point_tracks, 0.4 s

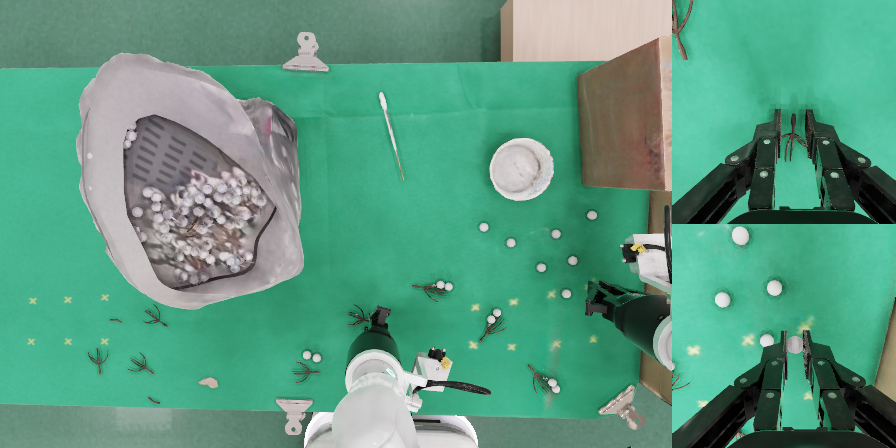R 407 100 818, 7 -13 99, 100 -2 -7, 13. L 62 170 892, 6 -10 99, -28 95 11, 20. Camera 889, -6 10 -99
0: (636.4, 311.7, 0.699)
1: (587.2, 288.8, 0.819)
2: (608.9, 288.5, 0.817)
10: (373.4, 347.9, 0.773)
11: (369.2, 335.5, 0.894)
12: (375.9, 313.5, 0.890)

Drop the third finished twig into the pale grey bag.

0: (636.3, 311.7, 0.699)
1: (591.4, 288.7, 0.818)
2: (604.7, 288.5, 0.817)
10: (375.0, 348.2, 0.773)
11: (370.1, 337.3, 0.894)
12: (377.8, 312.1, 0.889)
